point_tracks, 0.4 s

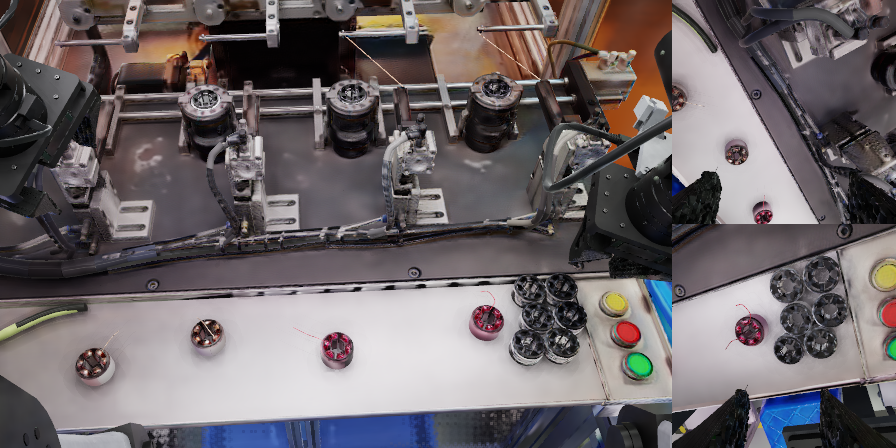R 236 31 553, -17 44 88, 94 34 2, 36. L -231 -44 521, 3 33 94, 36 -89 29, 63. Camera 622, 0 -60 -80
0: (687.4, 194.1, 0.448)
1: (568.1, 247.6, 0.553)
2: (626.6, 268.6, 0.554)
10: (-17.1, 98.6, 0.408)
11: (87.5, 130.6, 0.534)
12: (39.6, 215.3, 0.509)

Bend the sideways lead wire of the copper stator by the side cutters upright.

0: (716.3, 179.9, 0.428)
1: (594.8, 236.7, 0.537)
2: (658.4, 246.7, 0.539)
10: (-0.7, 156.5, 0.435)
11: (80.7, 180.1, 0.560)
12: (68.6, 257.2, 0.534)
